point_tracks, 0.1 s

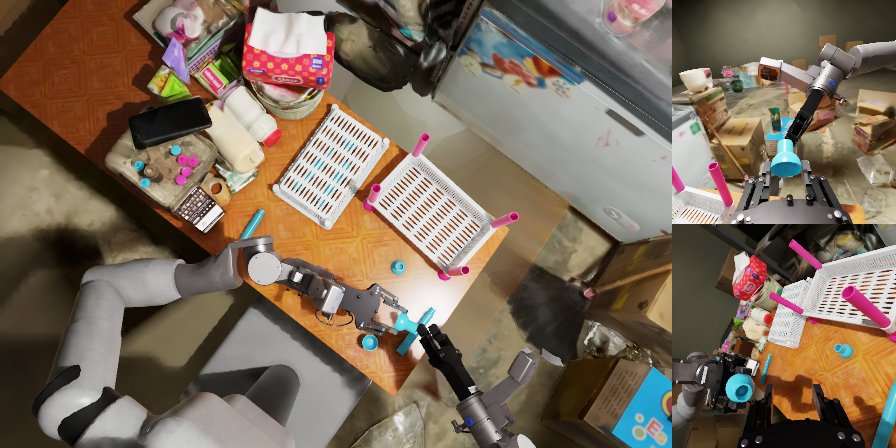R 180 207 906, -44 -75 50, 60 16 78, 46. L 112 178 874, 91 42 3, -42 91 -5, 35. Camera 1150, 0 -14 -99
0: (464.9, 387.9, 0.847)
1: (421.1, 331.2, 0.881)
2: (436.4, 330.6, 0.932)
10: (337.9, 292.7, 0.871)
11: (390.1, 332.9, 0.873)
12: (402.2, 305.8, 0.876)

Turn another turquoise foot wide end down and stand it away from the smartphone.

0: (467.7, 395.8, 0.836)
1: (423.2, 339.0, 0.855)
2: (434.3, 336.2, 0.912)
10: (337.8, 292.7, 0.871)
11: (390.8, 331.2, 0.873)
12: (401.4, 307.5, 0.876)
